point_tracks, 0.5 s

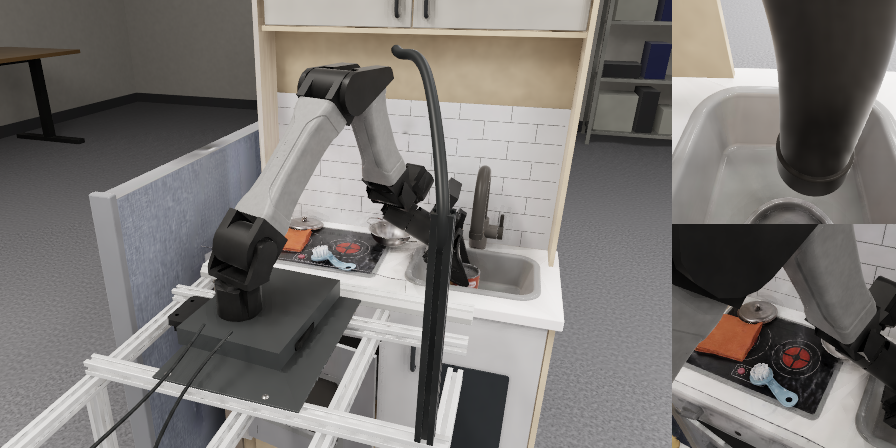R 249 99 1065, 85 52 -5, -28 37 -89, 62. Camera 554, 0 -92 -39
0: (410.6, 242.5, 1.071)
1: (465.1, 265.4, 1.101)
2: (462.0, 284.4, 1.028)

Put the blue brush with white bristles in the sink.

0: (410.4, 241.3, 1.070)
1: (465.3, 262.3, 1.105)
2: (461.7, 284.6, 1.023)
